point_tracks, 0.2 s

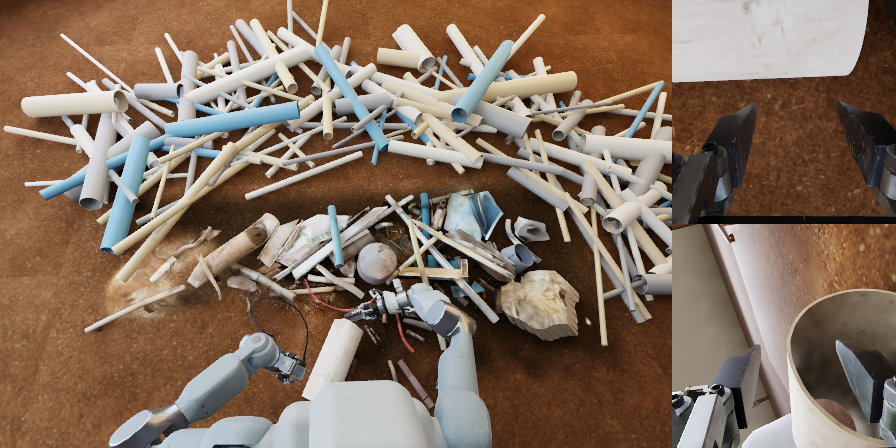R 51 370 1445, -92 34 17, 34 55 76, 51. L -132 533 1302, 31 55 78, -42 81 -41, 52. Camera 1576, 1 -45 -89
0: (377.5, 308.6, 1.424)
1: (345.9, 314.4, 1.418)
2: (351.6, 320.8, 1.473)
10: (284.9, 365.5, 1.209)
11: (294.2, 383.9, 1.288)
12: (303.5, 364.2, 1.317)

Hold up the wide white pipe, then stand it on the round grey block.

0: (372.1, 311.5, 1.424)
1: (340.8, 317.7, 1.419)
2: (346.0, 323.4, 1.468)
10: (284.8, 365.6, 1.209)
11: (294.2, 383.8, 1.288)
12: (303.4, 364.3, 1.317)
